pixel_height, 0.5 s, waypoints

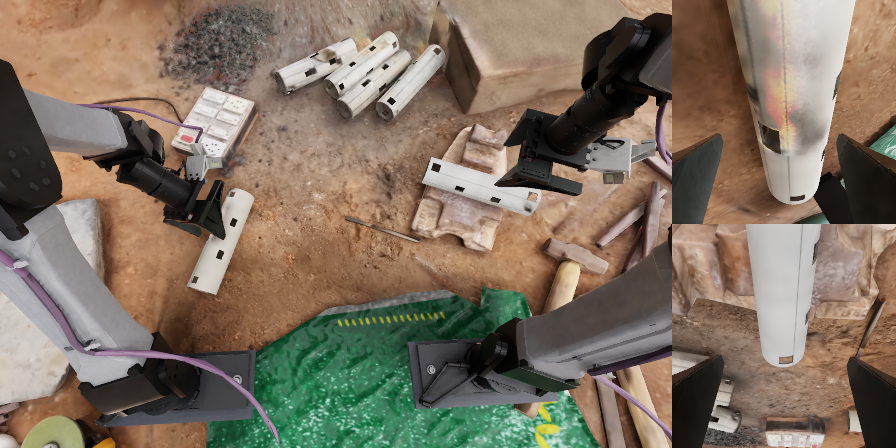R 324 464 303, 4 100 4, -35 5 -94, 87. L -269 604 220, 46 88 -12, 84 -48 -24, 81. Camera 661, 1 93 36, 100 -1 0

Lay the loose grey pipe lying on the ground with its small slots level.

R509163198500500500500 L220243033493499500501
